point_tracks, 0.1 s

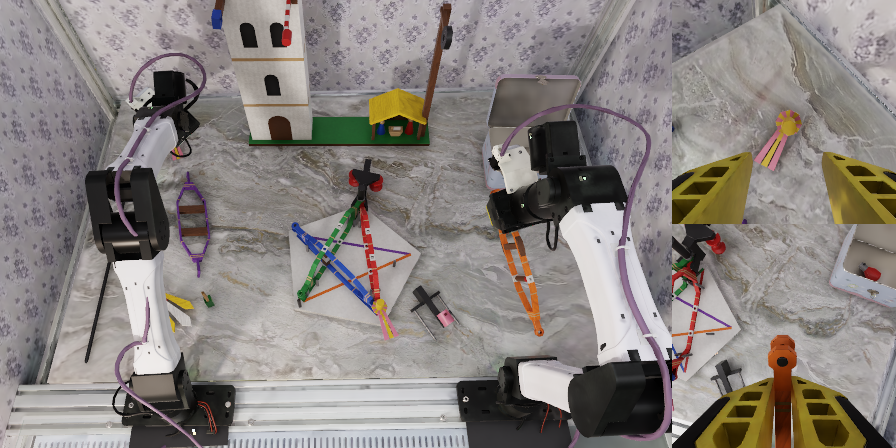R 288 -21 849, -11 9 99, 95 -28 13, 10. L -378 -209 1127, -35 -9 93, 66 -73 18, 50. Camera 953, -2 -49 -87
0: (538.4, 202.2, 0.730)
1: (494.9, 214.0, 0.847)
2: (510.5, 209.3, 0.850)
10: (173.4, 127.6, 1.015)
11: (182.2, 122.0, 1.133)
12: (160.0, 143.3, 1.121)

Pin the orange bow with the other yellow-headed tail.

0: (538.4, 202.2, 0.730)
1: (497.4, 213.2, 0.847)
2: (508.0, 210.1, 0.850)
10: (173.4, 127.5, 1.016)
11: (182.4, 121.8, 1.134)
12: (160.3, 143.0, 1.122)
